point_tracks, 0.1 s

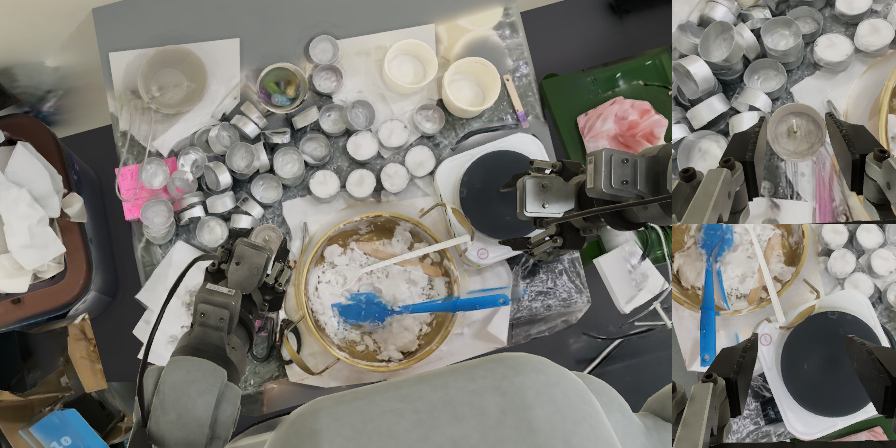R 190 -9 1157, -48 10 87, 2 -99 12, 60. L -83 19 1245, 19 -51 84, 96 28 -5, 38. Camera 1289, 0 -15 -99
0: (580.0, 203.2, 1.052)
1: (506.6, 251.4, 1.152)
2: (506.7, 180.2, 1.162)
10: (239.7, 297.0, 1.144)
11: (289.8, 246.6, 1.243)
12: (243.9, 233.0, 1.246)

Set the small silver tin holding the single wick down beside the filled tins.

0: (580.2, 203.1, 1.052)
1: (506.8, 251.6, 1.152)
2: (506.8, 180.0, 1.162)
10: (260.2, 271.8, 1.135)
11: (311.6, 224.2, 1.232)
12: (271.0, 208.7, 1.235)
